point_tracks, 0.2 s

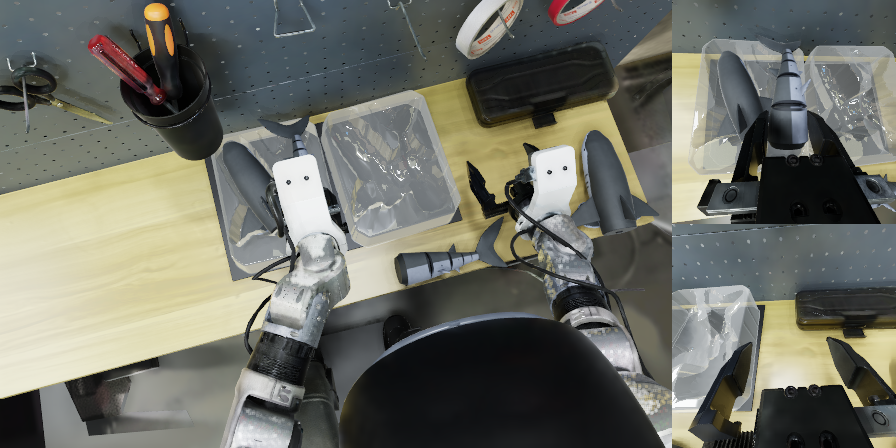R 230 -89 802, -30 -75 59, 95 -30 10, 83. L -37 -37 758, -13 -52 84, 98 -22 1, 41. Camera 839, 0 -21 -98
0: (542.5, 224.8, 0.731)
1: (465.1, 171.3, 0.796)
2: (532.2, 150.5, 0.807)
10: (317.7, 246.2, 0.657)
11: (330.7, 191.4, 0.759)
12: (286.2, 201.5, 0.758)

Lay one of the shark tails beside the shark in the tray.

0: (542.6, 224.8, 0.731)
1: (465.1, 171.3, 0.796)
2: (532.2, 150.4, 0.807)
10: (316.6, 249.1, 0.670)
11: (315.6, 209.8, 0.779)
12: (301.5, 213.6, 0.779)
